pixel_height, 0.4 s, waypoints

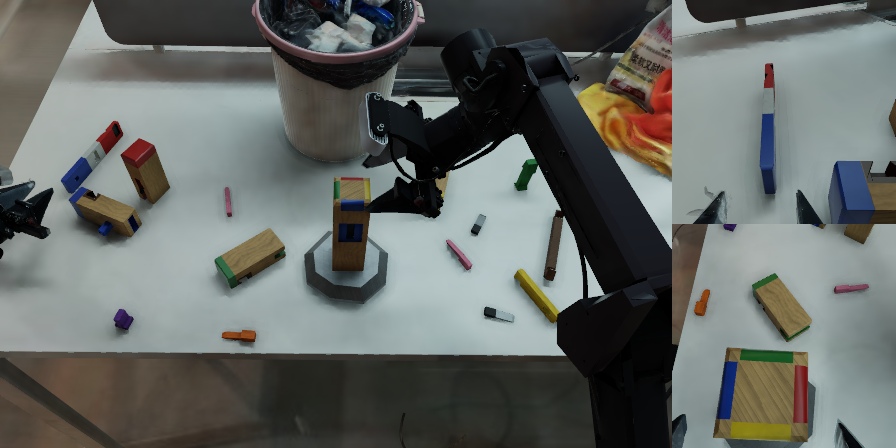R 58 507 428, -70 71 0, 0 0 100, 71. L -471 656 531, 33 26 91, 94 0 -34, 31. Camera 716, 2 81 58, 100 -2 0

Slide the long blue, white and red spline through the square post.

R355196186499501500501 L060186029500499500499
